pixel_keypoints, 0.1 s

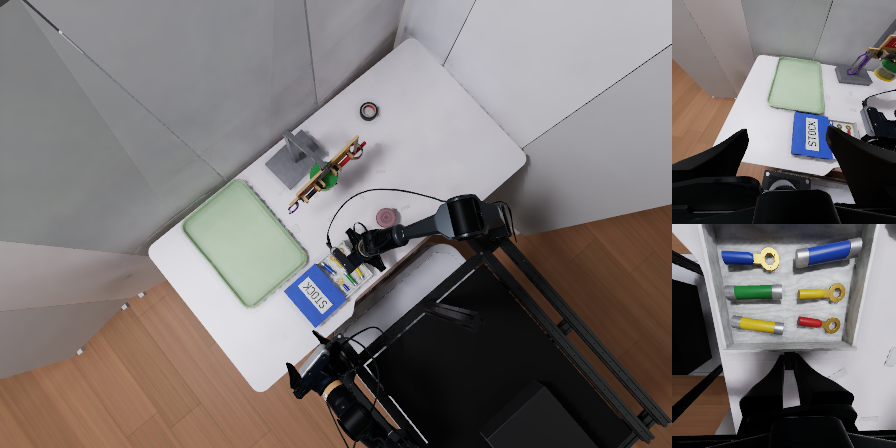R 84 94 1259, -7 20 98, -66 -74 11, 12. L -84 323 1003, -57 -46 68, 64 -77 3, 100. Camera 1284, 0 -14 -99

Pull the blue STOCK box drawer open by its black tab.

R532536496534556495519530498 L488730490472659485453694492
